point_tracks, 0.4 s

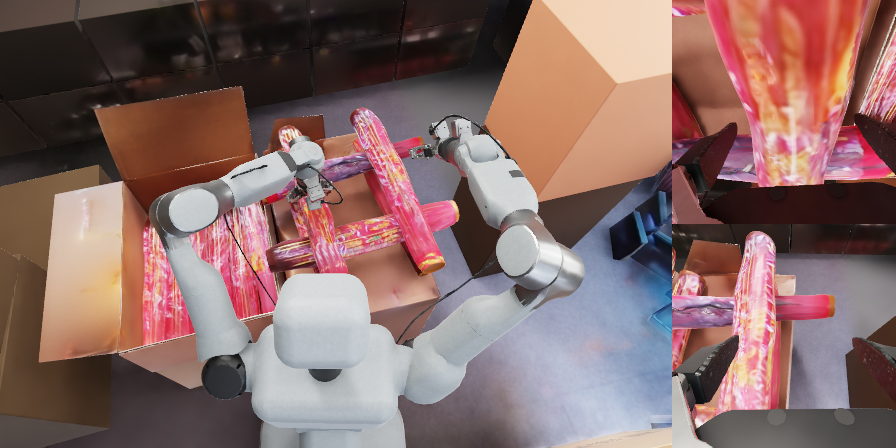R 270 -236 1227, -21 -22 95, 95 -27 15, 99. L -81 -82 1313, -1 25 97, -95 30 -9, 100. Camera 2023, -1 -51 -86
0: (441.9, 149.0, 1.112)
1: (405.8, 152.0, 1.218)
2: (441.5, 142.8, 1.236)
10: (309.6, 186.7, 1.197)
11: (294.0, 204.7, 1.308)
12: (328.9, 193.8, 1.319)

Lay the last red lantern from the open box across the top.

0: (441.9, 149.0, 1.112)
1: (405.7, 152.1, 1.218)
2: (441.6, 142.8, 1.236)
10: (307.0, 176.3, 1.151)
11: (291.0, 195.9, 1.261)
12: (327.3, 184.7, 1.272)
